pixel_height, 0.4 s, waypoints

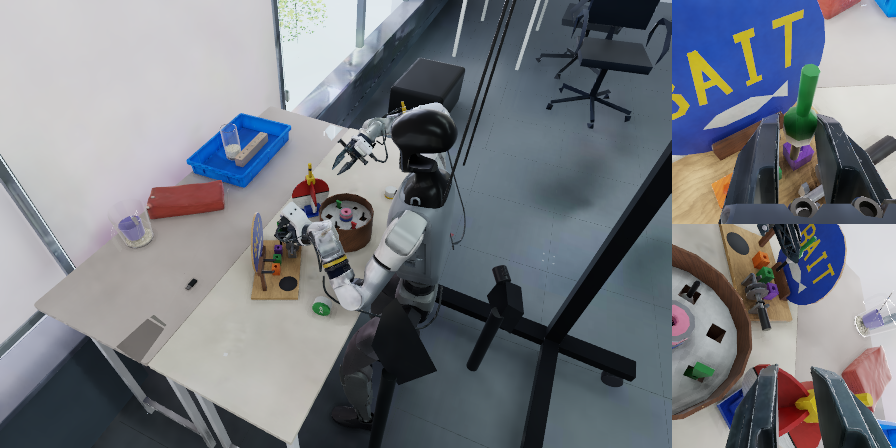R 11 773 1011, -65 47 -59, -71 -65 27, 18. L -151 846 824, -77 45 45, 50 -1 86, 17. Camera 966, 1 70 71, 100 -1 0

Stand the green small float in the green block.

R338170191495503491501 L276238108499496502483
